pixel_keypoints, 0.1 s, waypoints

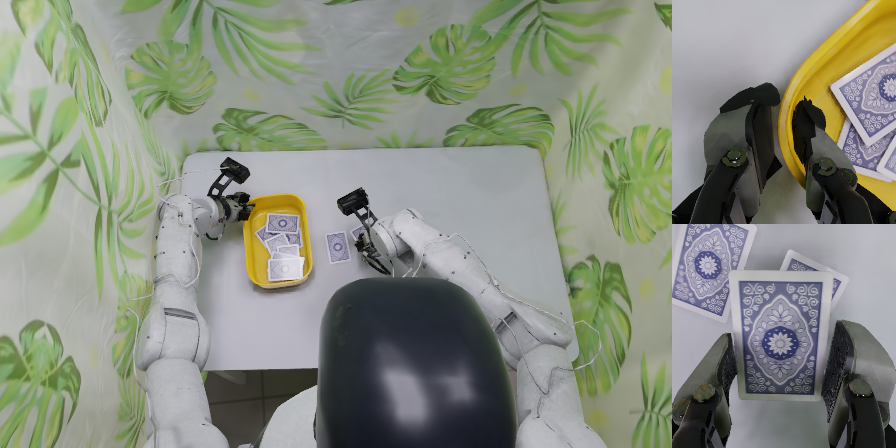R 81 36 1259, -20 6 98, 85 -48 20, 55. L -230 -47 1323, 42 -13 90, 83 46 -32, 8. Camera 1251, -1 -39 -92

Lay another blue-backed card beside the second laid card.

R560517506535527507558510505 L385481500416476501410471499
